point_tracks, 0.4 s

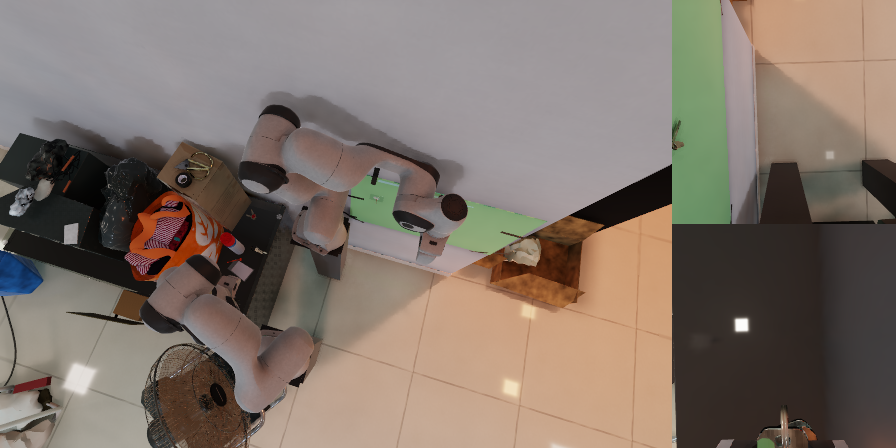R -450 331 1475, 0 30 95, 31 -91 28, 20. L 284 39 1102, -1 28 96, -29 92 -27, 78. Camera 1561, 0 -29 -96
0: (222.1, 298.7, 1.360)
1: (229.2, 305.8, 1.469)
2: (232.9, 296.8, 1.480)
10: (435.4, 225.8, 0.987)
11: (421.4, 250.6, 1.089)
12: (428.0, 222.1, 1.116)

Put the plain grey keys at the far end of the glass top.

0: (220.6, 304.0, 1.370)
1: (227.9, 310.1, 1.480)
2: (231.3, 302.0, 1.490)
